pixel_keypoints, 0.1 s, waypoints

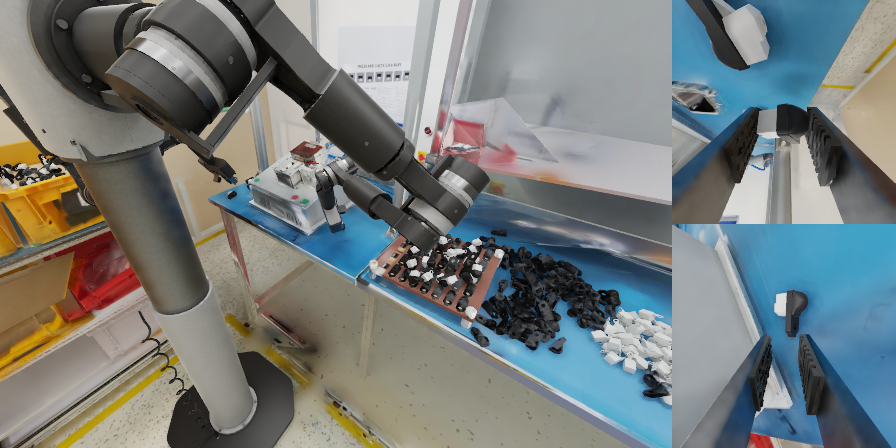R -13 -11 1012, 8 37 93, 33 87 -37, 21. L -479 -200 1288, 28 44 85, -85 -30 44, 36. Camera 629, 0 -82 -57

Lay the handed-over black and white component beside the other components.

R492476503494491500496502504 L379411501395434495397435507
